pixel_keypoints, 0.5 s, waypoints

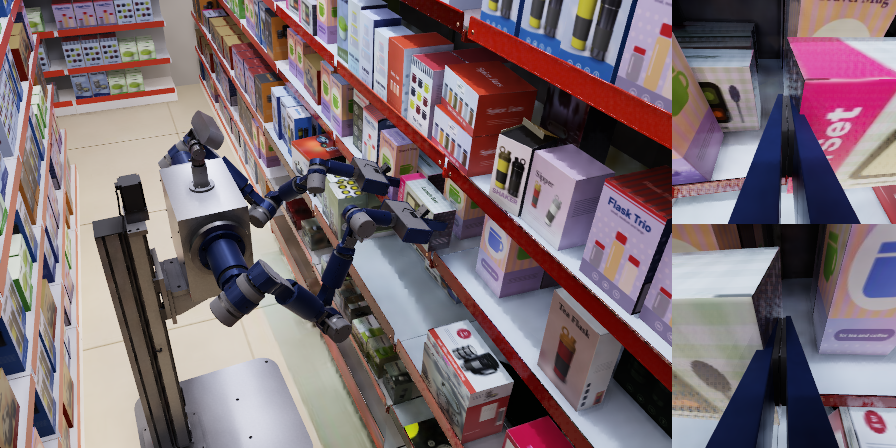R 304 5 1704, 86 10 50, 37 55 -75, 0. L 221 -126 1894, 91 18 37, 23 53 -82, 0. Base. Camera 1442, 0 -83 -56

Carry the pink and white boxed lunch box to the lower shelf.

R565497497596501498599506498 L528431497562445498560440498 B500500500
